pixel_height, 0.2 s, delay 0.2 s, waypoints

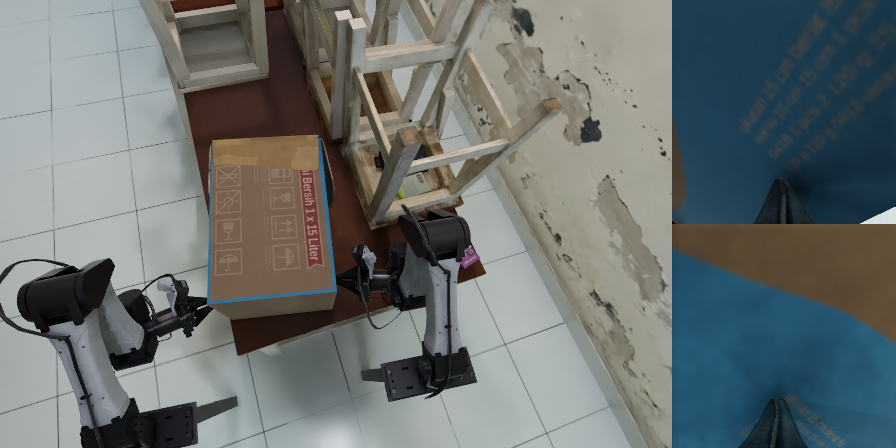R 73 936 237, -97 25 7, 20 53 83, 0. L -241 933 173, 85 24 47, 52 -53 -67, 0. Camera 1065, 7 92 39, 100 -7 0

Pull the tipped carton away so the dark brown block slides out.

R333286145499485510500 L221307153506517489500
